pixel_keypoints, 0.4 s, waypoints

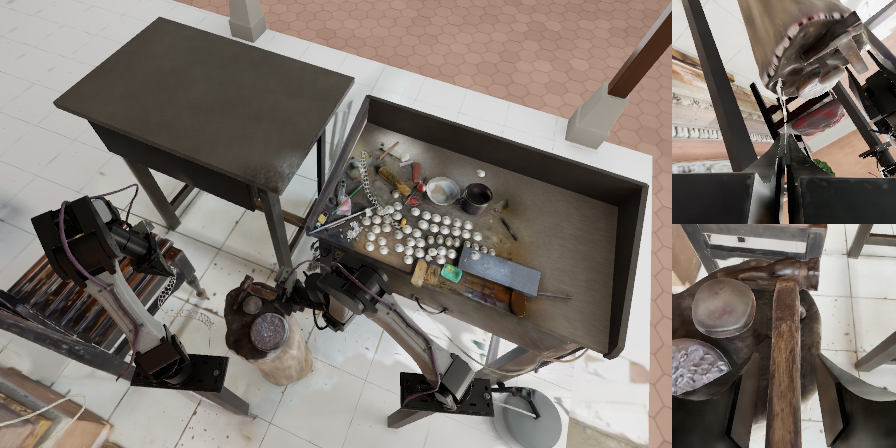R -183 213 1149, -92 -13 38, 32 -80 51, 45. L -454 131 1040, 45 47 76, 77 -63 -6, 1. Camera 969, 3 -52 -85

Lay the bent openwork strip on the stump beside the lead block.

R474624524434626520445594523 L297545499336569500333573500
